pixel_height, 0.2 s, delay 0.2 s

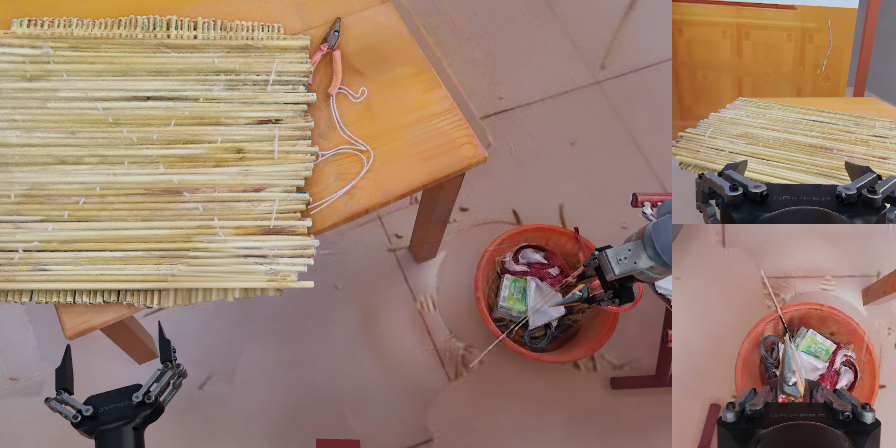R 405 1133 370, -17 98 5, -29 -10 95, 28. L -254 803 216, -23 26 94, 97 -3 25, 104. Camera 1385, 0 92 40, 100 0 0

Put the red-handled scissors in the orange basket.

R578309205497482501472
